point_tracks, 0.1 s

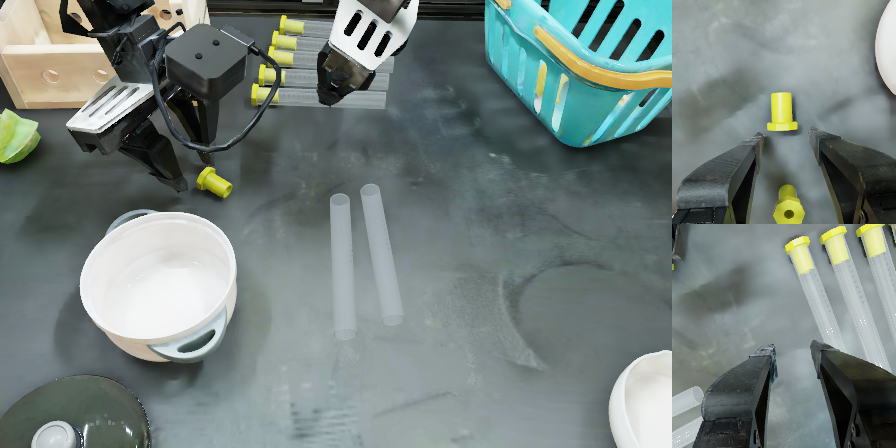R -3 -138 578, -45 41 79, 36 -73 58, 24. L -138 -52 555, 28 72 64, -47 68 -56, 34. Camera 426, 2 -62 -78
0: (396.2, 1.0, 0.482)
1: (324.7, 100.4, 0.565)
2: (340.8, 74.4, 0.591)
10: (129.4, 57.9, 0.479)
11: (175.3, 187.9, 0.540)
12: (209.6, 152.7, 0.571)

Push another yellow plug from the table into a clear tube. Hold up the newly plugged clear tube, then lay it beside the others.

0: (401.0, 6.2, 0.455)
1: (326.6, 108.0, 0.540)
2: (348.8, 84.5, 0.565)
10: (138.5, 59.9, 0.479)
11: (183.4, 189.1, 0.541)
12: (217.2, 154.5, 0.570)
